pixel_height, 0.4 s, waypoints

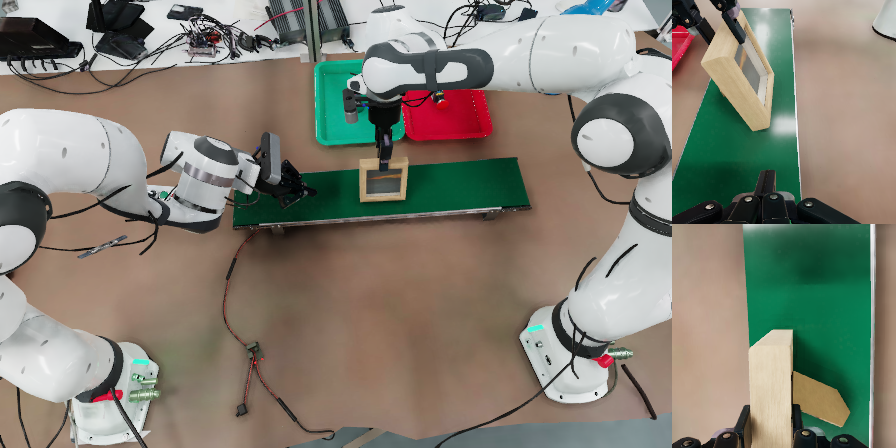R 94 903 623, 2 92 -40, -4 40 92, 29. L -84 924 551, 79 61 6, 7 -1 -100, 0. Camera 1083, -2 89 45, 100 2 0

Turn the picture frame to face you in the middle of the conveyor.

R381162174500499500471 L311192159500500500500
